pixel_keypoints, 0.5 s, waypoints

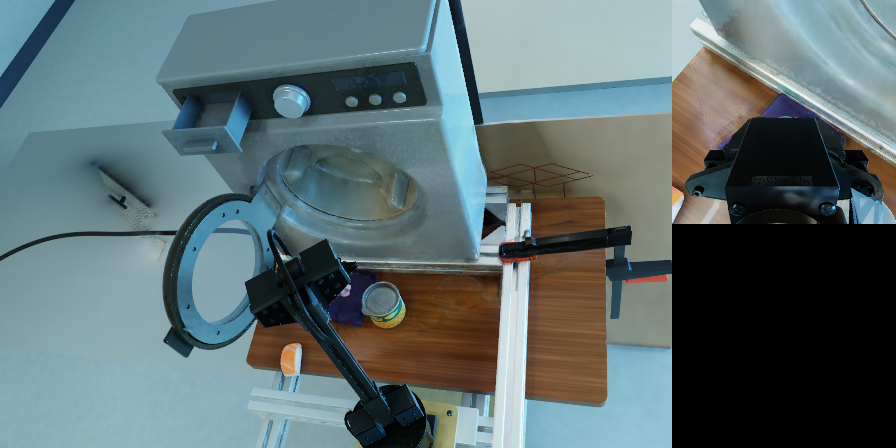R -7 92 1046, 5 -1 100, 89 -46 -5, 32. Camera 919, -33 -55 -76

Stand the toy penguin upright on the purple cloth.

R492590500478592500513565499
